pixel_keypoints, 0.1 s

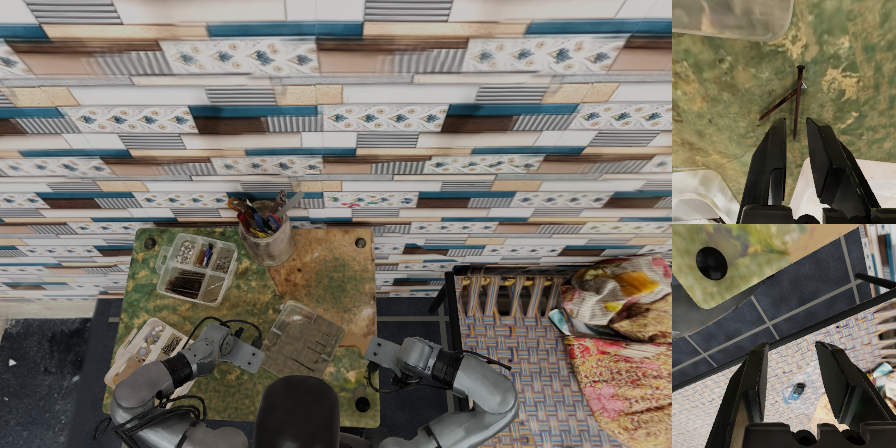R 146 323 1005, 0 45 89, 47 -79 40, 35. L -247 302 1088, -3 43 90, -39 83 -41, 15. Camera 1142, -1 -44 -90

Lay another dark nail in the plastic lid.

R575708500561743499574704501 L381676501389706499397680502
